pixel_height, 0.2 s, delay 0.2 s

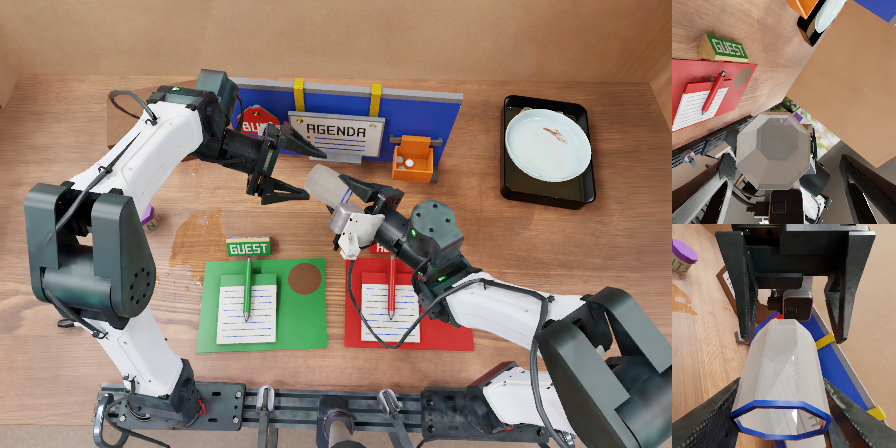R 13 603 357, -72 9 69, 39 -77 51, 51. L -38 582 382, 91 39 -11, 39 -76 52, 73. Camera 799, 1 89 45, 100 -1 0

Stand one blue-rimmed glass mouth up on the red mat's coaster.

R348195195499504494458 L258178213496491511501
